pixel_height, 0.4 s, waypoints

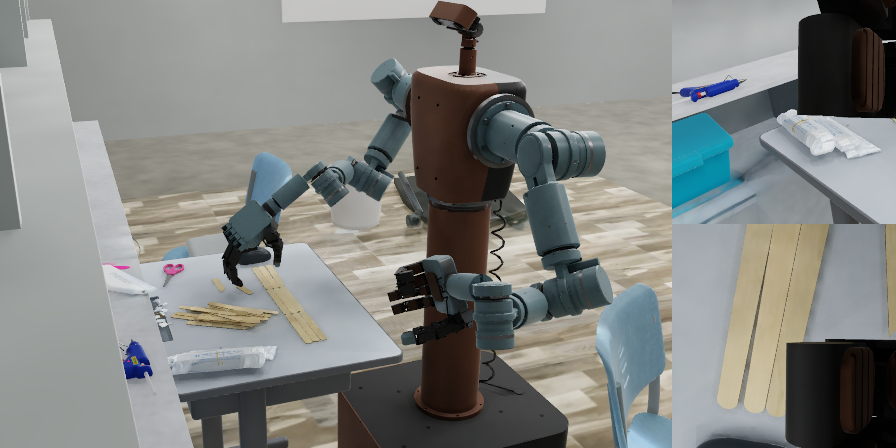R -190 787 1847, 39 85 35, 91 -40 -4, 89, tips -75 -60 117, -100 -163 117, -76 -175 113, -14 -82 62, 5 -92 53. L 119 699 1384, -89 33 -31, -33 0 95, 147, tips -81 47 121, -118 210 87, -92 222 82, -12 82 61, 8 92 53. Camera 849, 0 34 94, 100 0 0

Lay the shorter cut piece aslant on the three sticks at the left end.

R262266062500500501501t500501500i500500500m500500500r500500500 L397318150
